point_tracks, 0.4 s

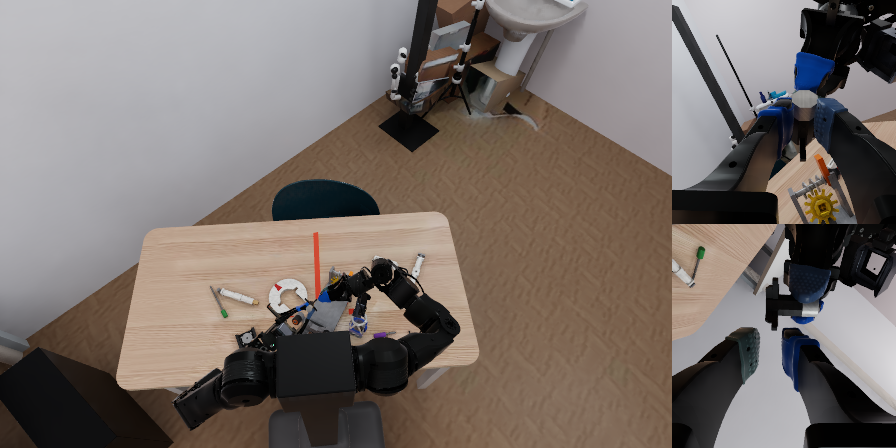R -35 200 1112, -91 38 18, -11 19 -98, 17. L -77 233 1097, 72 -69 -1, 69 72 5, 16. Camera 1334, -1 -51 -86
0: (363.2, 280.7, 1.091)
1: (324.3, 293.8, 1.130)
2: (322.4, 298.7, 1.094)
10: (276.0, 339.5, 1.099)
11: (312.3, 314.0, 1.098)
12: (303.2, 304.7, 1.097)

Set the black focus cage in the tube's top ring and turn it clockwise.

0: (366.4, 279.6, 1.089)
1: (327.4, 292.7, 1.129)
2: (325.5, 297.4, 1.094)
10: (276.0, 339.5, 1.099)
11: (310.3, 312.0, 1.098)
12: (305.3, 306.8, 1.097)
